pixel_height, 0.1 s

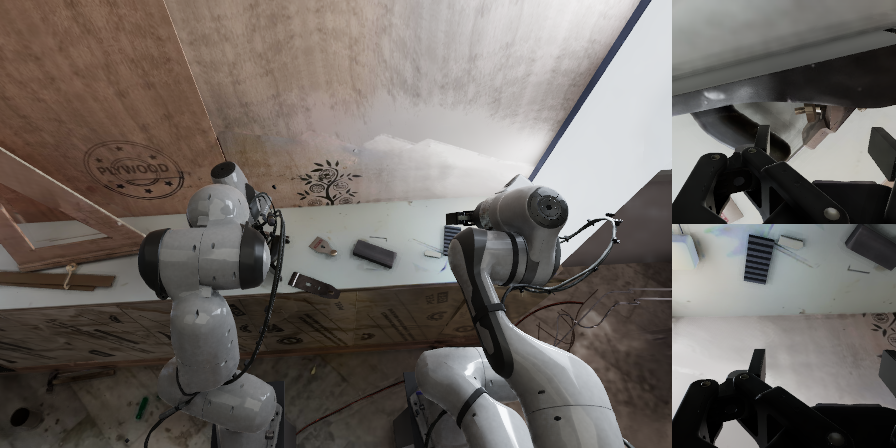R 318 839 525, -5 87 49, -100 -3 -5, 89. L -279 1160 686, 10 99 3, -49 3 87, 80. Camera 1229, -1 85 52, 100 2 0

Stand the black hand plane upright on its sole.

L259233052502500501499
